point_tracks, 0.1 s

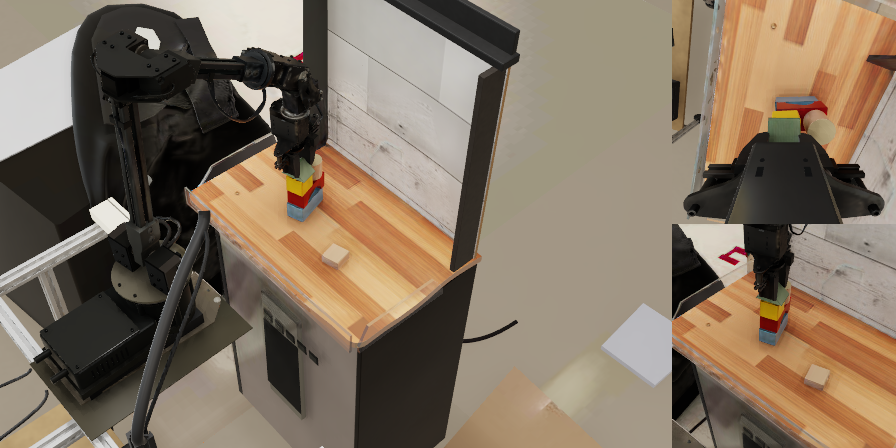R -54 -90 1266, 1 67 74, 54 -63 57, 29. Camera 980, 0 -68 -73
0: (295.3, 97.6, 1.177)
1: (289.3, 172.2, 1.252)
2: (308.1, 152.5, 1.279)

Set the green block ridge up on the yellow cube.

0: (294.1, 96.7, 1.179)
1: (290.1, 169.6, 1.256)
2: (304.8, 154.2, 1.278)
